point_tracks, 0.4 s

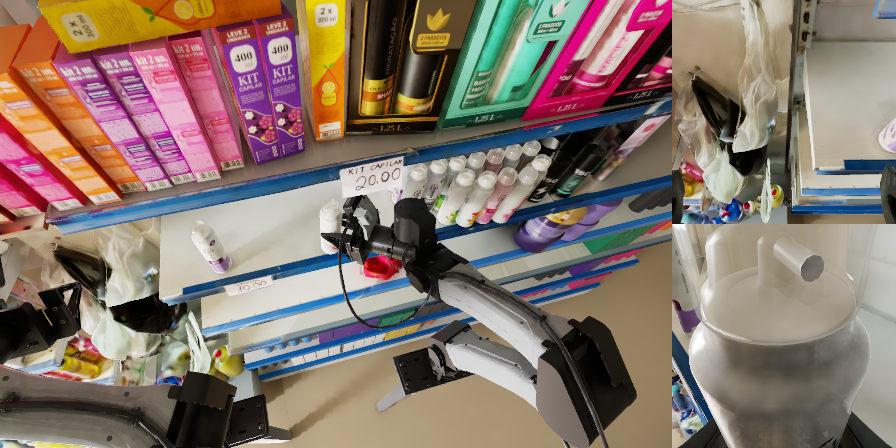R -8 8 702, -88 -21 42, 41 -77 48, 44. L -426 106 472, -21 -36 91, 96 -23 13, 98. Camera 707, 0 -54 -84
0: (386.0, 241.1, 0.652)
1: (325.6, 239.7, 0.686)
2: (338.3, 216.2, 0.717)
10: (-31.5, 360.8, 0.363)
11: (79.8, 287.9, 0.480)
12: (-10.7, 309.5, 0.464)

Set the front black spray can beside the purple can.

0: (363.0, 252.8, 0.653)
1: (316.7, 232.2, 0.717)
2: (322.9, 226.3, 0.725)
10: (-31.8, 360.7, 0.363)
11: (79.6, 287.8, 0.480)
12: (-11.0, 309.3, 0.464)
